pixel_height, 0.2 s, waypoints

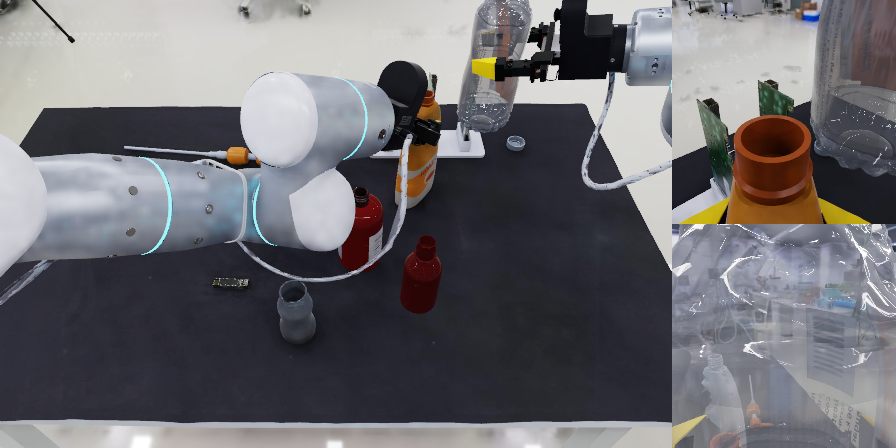R 214 418 708, -92 22 34, 35 0 94, 73. L 129 529 689, 55 51 66, 77 1 -64, 38. Camera 689, -2 75 67, 100 2 0

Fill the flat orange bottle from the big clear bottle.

R486050277501500500459 L423123160500500500462
